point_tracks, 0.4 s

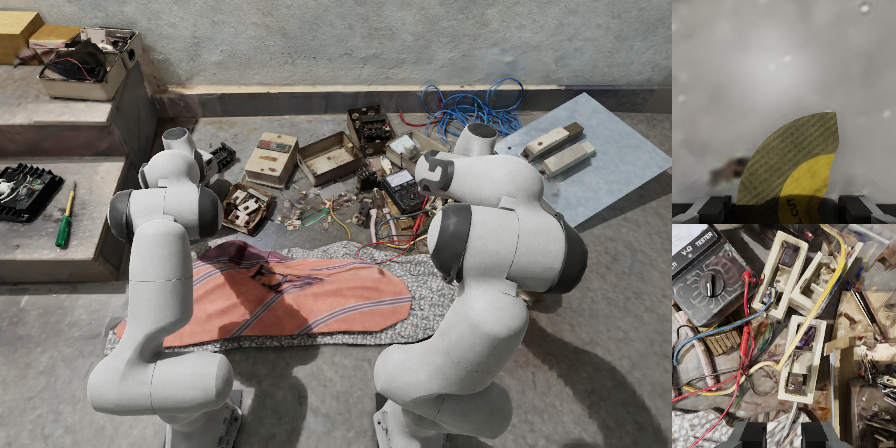R 330 -59 1181, -3 57 82, 98 18 -9, 17. L -475 -104 1422, -2 57 82, 50 -71 50, 59. Camera 1141, 3 -56 -83
0: (462.2, 176.0, 1.082)
1: (443.9, 202.3, 1.182)
2: (456.8, 204.6, 1.179)
10: (190.0, 171.0, 1.323)
11: (206.8, 186.7, 1.442)
12: (191.8, 201.9, 1.402)

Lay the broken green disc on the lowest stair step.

0: (462.2, 176.0, 1.082)
1: (443.7, 202.3, 1.182)
2: (457.1, 204.6, 1.179)
10: (189.8, 171.2, 1.323)
11: (205.6, 187.9, 1.439)
12: (192.2, 201.5, 1.403)
